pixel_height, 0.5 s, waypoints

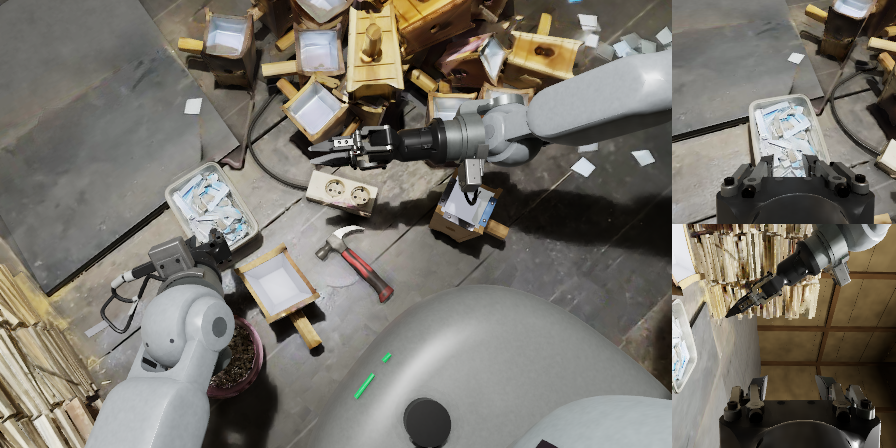R -28 713 274, -99 -2 -11, 2 -100 -2, 54. L -221 823 175, -19 82 53, 92 -4 39, 31. Camera 1012, 0 97 23, 100 0 0

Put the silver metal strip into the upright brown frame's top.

R318155299500500500501 L194209111487512500499
